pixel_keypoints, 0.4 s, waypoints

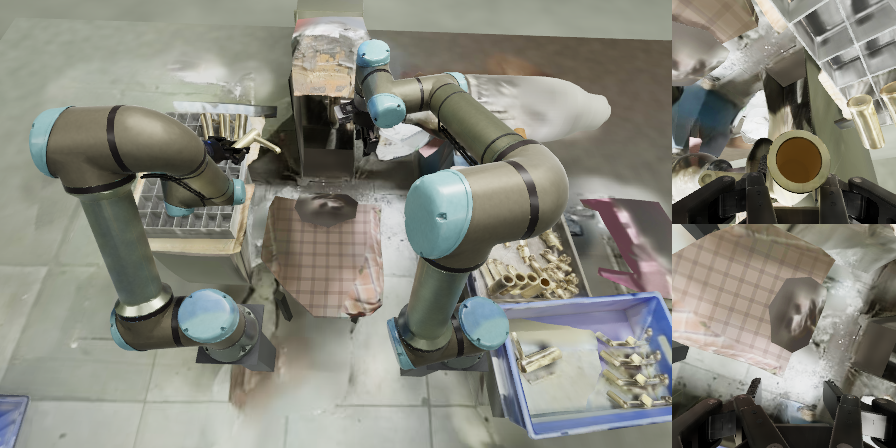R 80 -235 1086, -2 46 89, -32 -84 43, 61. L -311 -254 1201, 50 -30 81, -78 -56 27, 39. Camera 1217, 2 -46 -89

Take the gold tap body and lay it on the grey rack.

R530340500530396502523370498 L339376512358363512364365523
